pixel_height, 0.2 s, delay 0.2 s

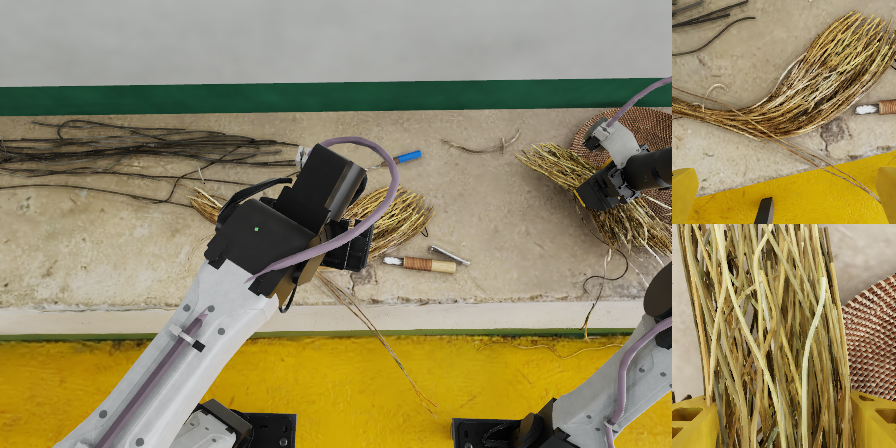R 450 713 360, -27 92 29, 77 3 64, 54. L -29 583 221, 8 90 43, 98 1 -21, 94. Camera 787, 0 93 37, 100 0 0

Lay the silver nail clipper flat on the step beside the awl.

R636165089504531499460 L349236174500501501500
